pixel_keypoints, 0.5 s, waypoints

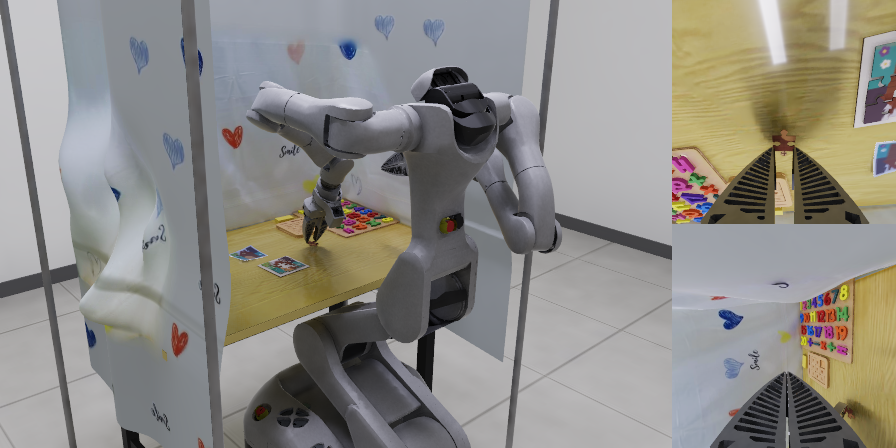R 151 -170 2082, -59 10 80, 21 98 4, 0. L -76 42 2144, -25 66 71, -87 17 -46, 22. Camera 810, 0 -94 -34

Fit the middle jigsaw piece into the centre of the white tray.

R577406500549411500550421500 L460496454445541452455537453
